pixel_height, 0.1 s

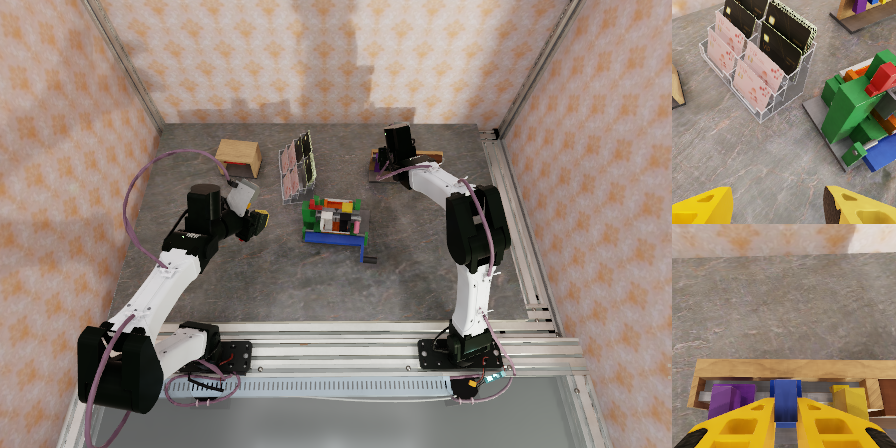R 175 832 709, 2 64 77, 100 0 -2, 10. L -194 777 480, 42 58 70, 86 1 -52, 45. Camera 953, 1 87 49, 100 -1 0

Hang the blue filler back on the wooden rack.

R392157111501501500495 L255210177500500500499
